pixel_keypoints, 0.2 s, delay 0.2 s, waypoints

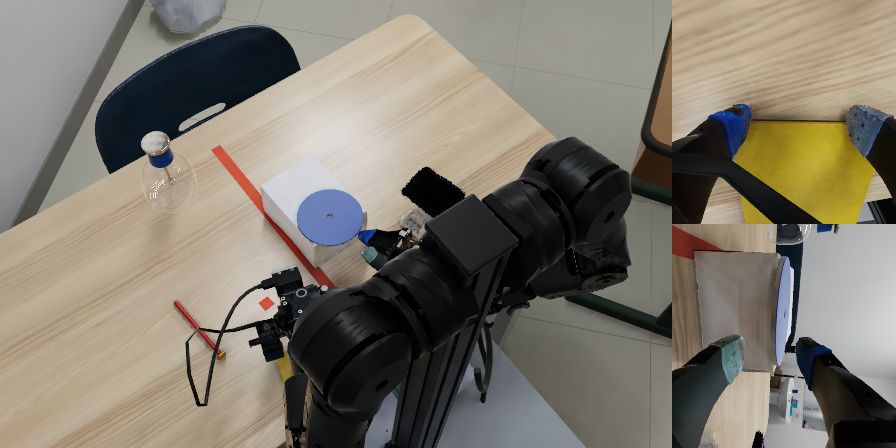R 45 32 1227, -83 -39 40, -12 -58 -81, 35. L -57 187 1217, -6 35 94, 95 -28 17, 66. Camera 1150, 0 -52 -86

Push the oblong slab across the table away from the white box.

R591574500528542498525516502 L469660498494676497441702496
